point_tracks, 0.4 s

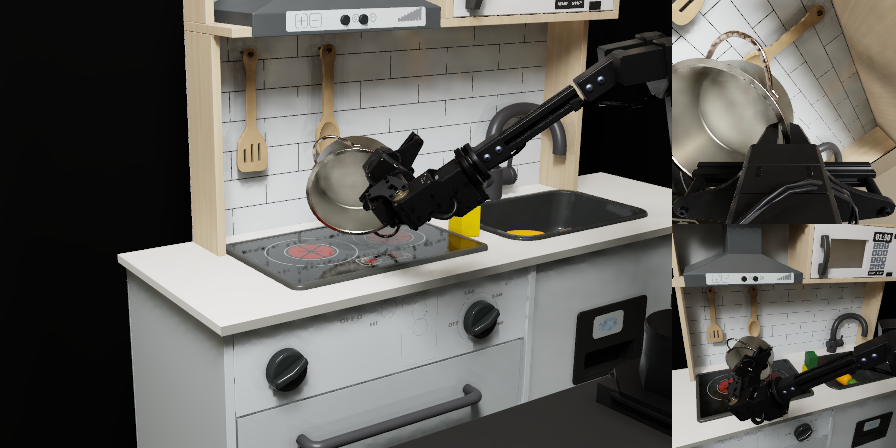R 58 -75 1135, -12 -36 92, 61 -76 -22, 8. Camera 355, 0 -96 -27
0: (404.5, 194.6, 1.024)
1: (378.0, 169.8, 1.138)
2: (392.8, 151.3, 1.131)

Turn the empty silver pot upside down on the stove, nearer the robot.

0: (422.7, 221.7, 1.035)
1: (381.4, 176.2, 1.136)
2: (389.3, 161.9, 1.128)
